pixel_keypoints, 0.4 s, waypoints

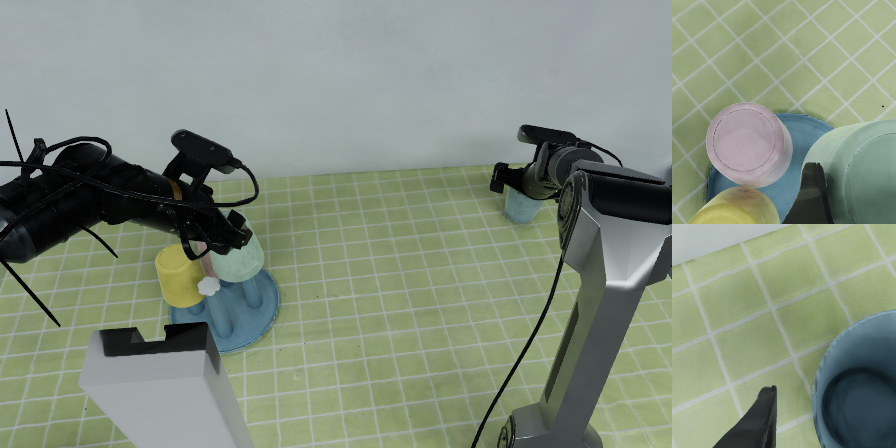R 363 -64 917, 17 11 98, 96 22 -19, 99. L -148 3 658, 32 20 93, 84 40 -37, 59. Camera 727, 0 -65 -76

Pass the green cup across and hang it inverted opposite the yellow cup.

R709427498659433499727454498 L356508589422543580389515569
